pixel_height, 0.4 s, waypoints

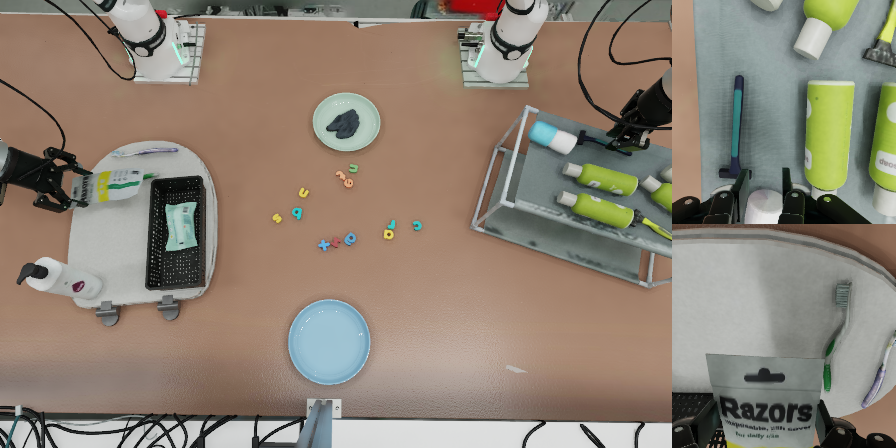R -597 900 396, 54 84 2, -6 1 100, 80. L 606 759 457, -4 100 1, -30 0 -95, 31. Camera 1035, 1 95 33, 100 -1 0

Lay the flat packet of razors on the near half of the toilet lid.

R088195097501496502460 L628133278499506497499
